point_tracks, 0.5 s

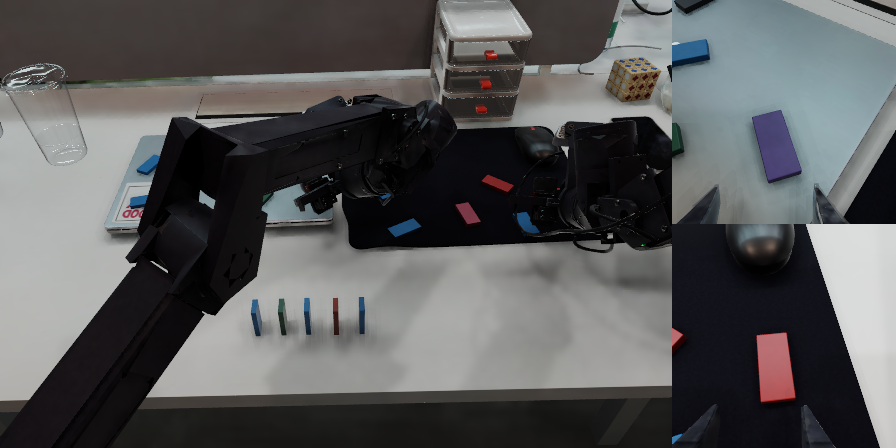R 315 -31 738, 14 -10 98, 99 8 -14, 40. L -23 -65 771, -54 -2 84, 76 -44 47, 46. Camera 520, -3 -74 -68
0: (591.6, 207.7, 0.620)
1: (540.8, 199.8, 0.742)
2: (585.9, 203.1, 0.734)
10: (368.6, 173.9, 0.670)
11: (337.3, 169.8, 0.787)
12: (301.7, 188.3, 0.755)

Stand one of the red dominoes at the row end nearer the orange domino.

0: (591.7, 207.1, 0.620)
1: (540.3, 198.9, 0.742)
2: (586.4, 202.2, 0.734)
10: (367.1, 170.1, 0.667)
11: (335.2, 164.9, 0.784)
12: (299.0, 183.9, 0.751)
